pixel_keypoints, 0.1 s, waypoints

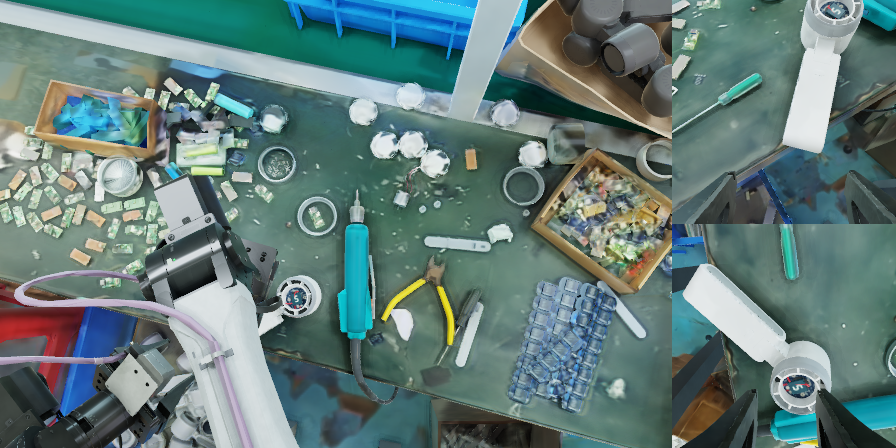R -109 86 733, 4 21 98, 28 -94 19, 29. L -213 186 762, 59 -42 69, 71 68 -19, 55. Camera 850, -9 -19 -98

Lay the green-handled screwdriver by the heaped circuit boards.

R397589481410630486422567485 L263794500361740499322675501
